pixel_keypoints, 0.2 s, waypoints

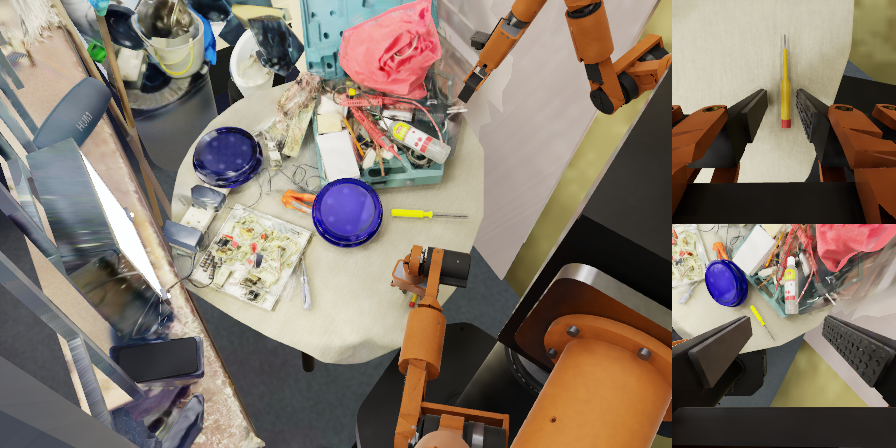R 273 -273 1167, -19 39 90, 59 -69 42, 73. L 174 151 1294, 12 28 95, 90 37 -22, 32. Camera 1202, 0 -52 -86

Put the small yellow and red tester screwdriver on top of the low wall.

R662235500624314500647274500 L578587500586607501571597498
